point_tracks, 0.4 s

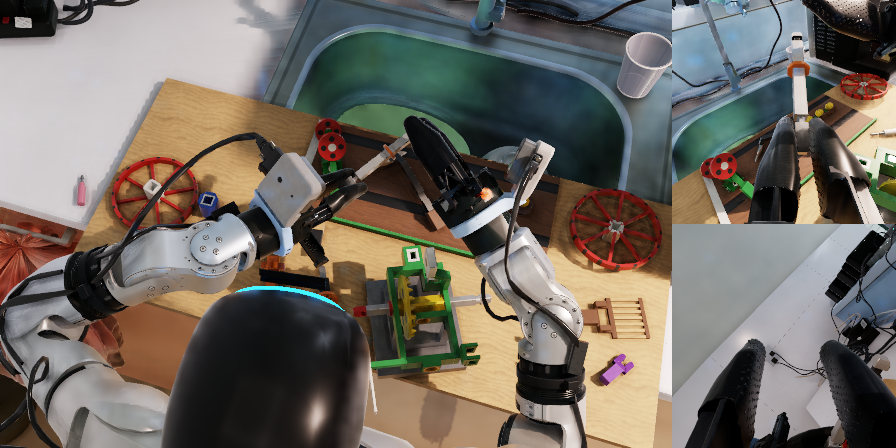R 81 -91 704, -56 -83 -1, 22 -15 96, 38. L 14 -42 766, 79 -44 44, 58 77 -27, 9. Camera 860, 0 -47 -88
0: (490.9, 233.0, 0.705)
1: (417.7, 129.8, 0.676)
2: (424.2, 128.0, 0.732)
10: (252.8, 234.4, 0.714)
11: (357.4, 194.0, 0.762)
12: (341.3, 173.0, 0.770)

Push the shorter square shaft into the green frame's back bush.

0: (524.0, 234.4, 0.784)
1: (443.1, 159.9, 0.749)
2: (433.2, 163.9, 0.810)
10: (259.0, 239.0, 0.709)
11: (348.7, 207.2, 0.785)
12: (339.6, 190.9, 0.786)
